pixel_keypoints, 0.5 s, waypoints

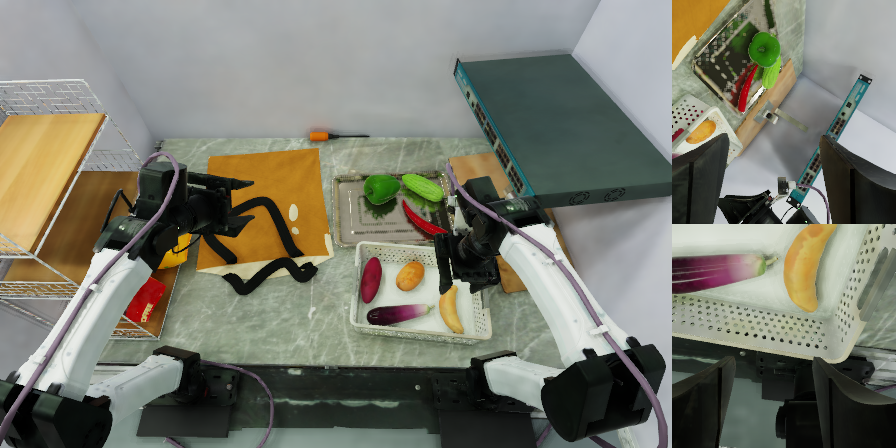R 243 124 775, -6 40 91, 100 -1 7, 56. L -180 -47 769, 33 -30 89, 6 -94 -34, 64. Camera 888, -2 -55 -84

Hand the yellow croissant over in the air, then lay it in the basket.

done
